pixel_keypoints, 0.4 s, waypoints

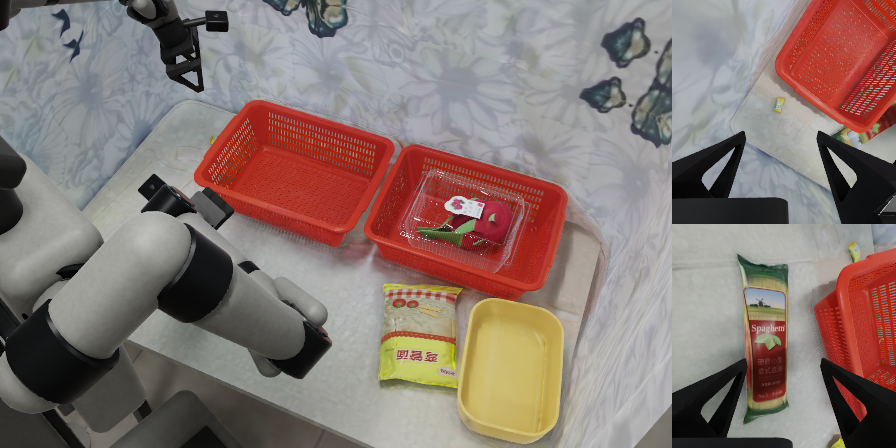R -250 15 1251, -5 17 98, 66 -73 16, 89. L -280 -304 1375, 31 58 76, 19 74 -64, 89. Camera 1101, 0 -61 -79

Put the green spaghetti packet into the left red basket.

R343511529331560525374495527 L333205500364299500361251500
